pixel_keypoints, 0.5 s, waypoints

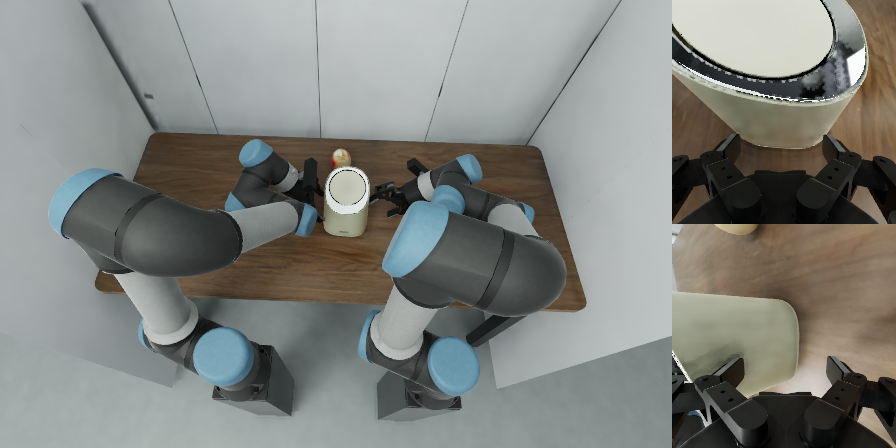R 131 -49 1119, -71 31 63, 70 40 59, 85. L -41 -52 1130, 56 43 71, -2 86 -50, 85. Camera 1010, 1 -50 -87

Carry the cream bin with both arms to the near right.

R627463493580467499599493496 L512437512532490510535451506
